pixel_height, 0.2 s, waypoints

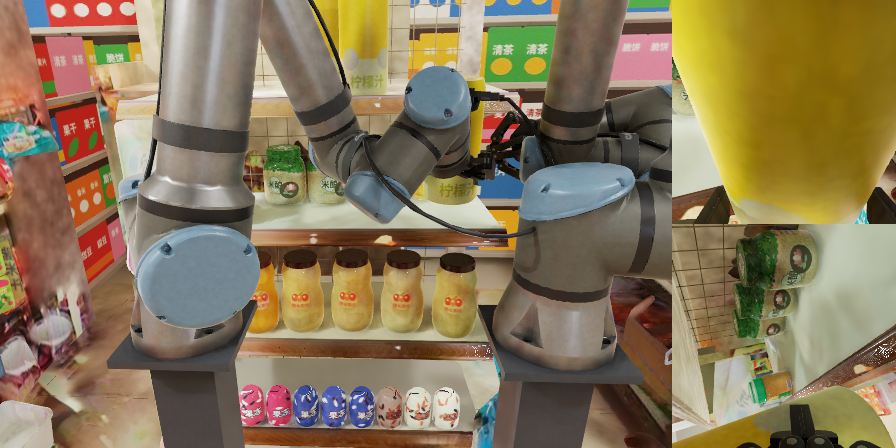R 259 208 870, -78 36 51, 23 93 -30, 0. L 195 233 825, 27 53 80, 95 0 -32, 87. Camera 380, -1 36 93, 100 2 0

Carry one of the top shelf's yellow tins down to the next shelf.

R478172145500501501499 L451192122500503500460
